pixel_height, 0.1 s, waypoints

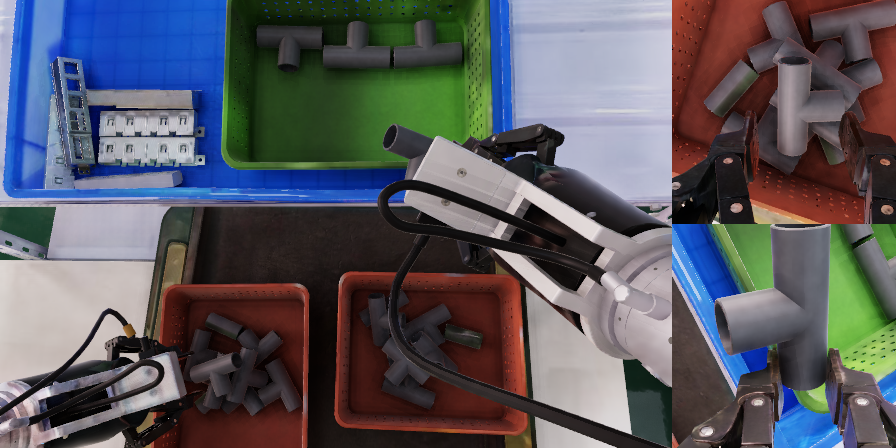R 81 473 186, -28 75 60, 44 -46 77, 20. L -228 703 0, 35 91 20, 31 8 -95, 42. Camera 896, -6 96 27, 100 6 0

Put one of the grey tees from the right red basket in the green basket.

R442119424503504504480 L193374189499500500499
